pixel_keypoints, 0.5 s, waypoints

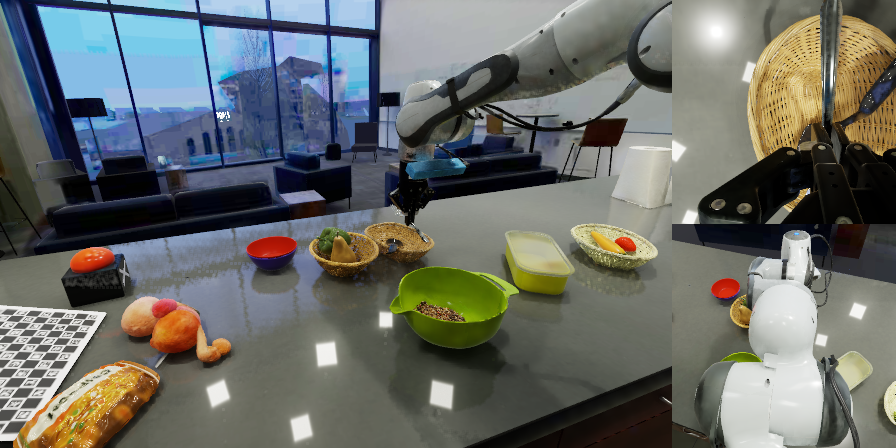R 201 -12 887, 1 92 40, -96 13 -26, 7. Camera 416, -4 -94 -35

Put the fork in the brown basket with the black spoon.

R561450559560507559555509558
